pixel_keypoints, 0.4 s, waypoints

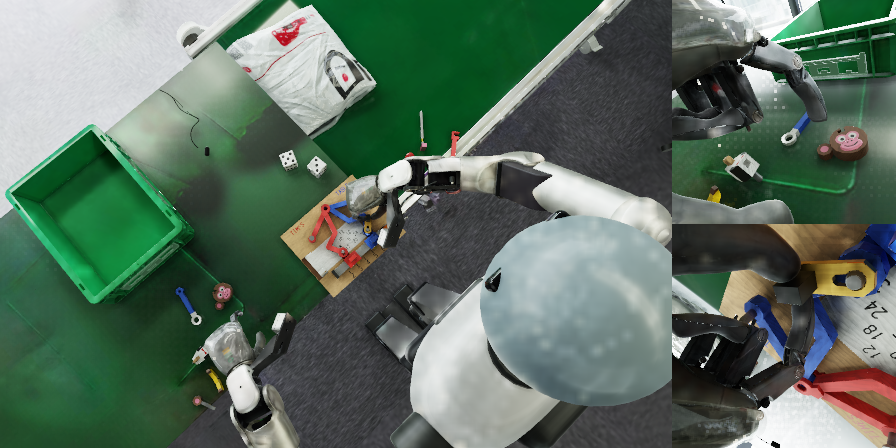R 88 -15 1210, 7 31 95, -98 18 2, 11, tips 89 107 103, 39 131 130, 15 103 70, -4 109 76, -20 105 68. L -205 247 1063, 2 -6 100, 66 75 4, 56, tips 98 -97 96, 41 -161 135, 15 -102 70, -3 -112 70, -17 -107 70. Camera 1236, -1 -18 -98

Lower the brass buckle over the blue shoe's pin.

R532468501541489501524493501t501497501i500503501 L403678500426673500403634500t500499500i500501500m500500500
